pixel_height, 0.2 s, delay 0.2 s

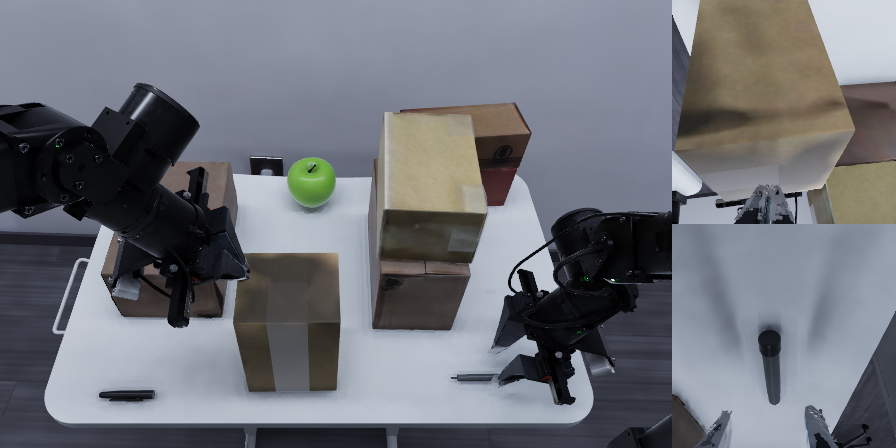R 228 646 324, -37 93 -2, 1 -1 -100, 37. L -92 486 343, 50 85 13, -1 -15 99, 0. Camera 698, 2 76 65, 100 -2 0

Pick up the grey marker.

R501364044500500500501 L240269215501499501500
